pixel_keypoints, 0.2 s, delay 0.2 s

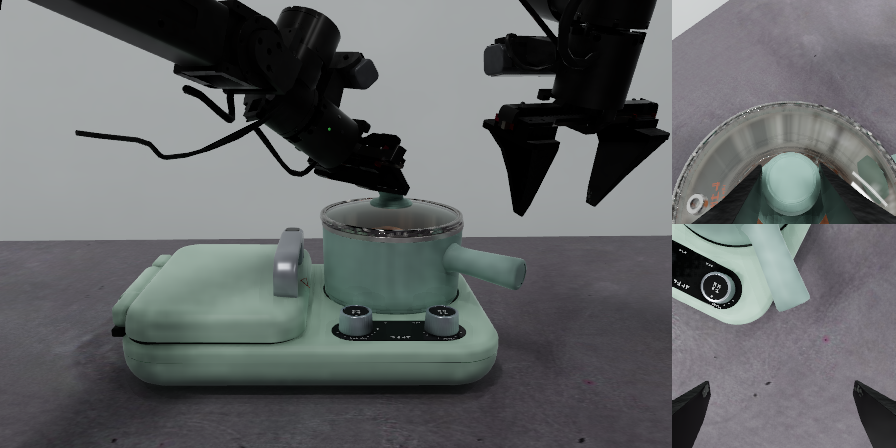R 198 -23 537, -10 90 43, 89 -11 44, 87. L 61 -43 688, 67 44 59, 57 21 -80, 34. Camera 312, 0 -97 -25

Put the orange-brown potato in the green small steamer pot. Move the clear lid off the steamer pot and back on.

R762255500675470499767453502 L480360500574453490535438509
